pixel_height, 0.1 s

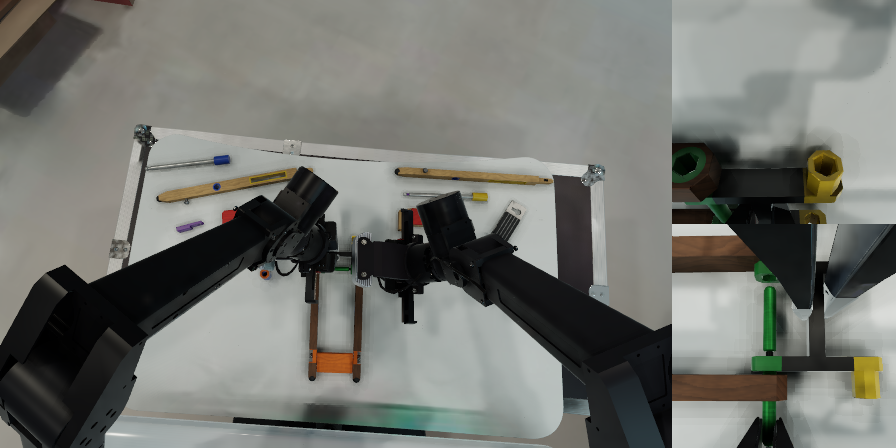R 67 740 91, -57 82 2, 3 -1 100, 6. L -3 741 117, 38 93 -2, 4 1 100, 8. Camera 759, 0 98 22, 100 0 0

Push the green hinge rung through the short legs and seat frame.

R370270019500498502494 L334254017500500500492
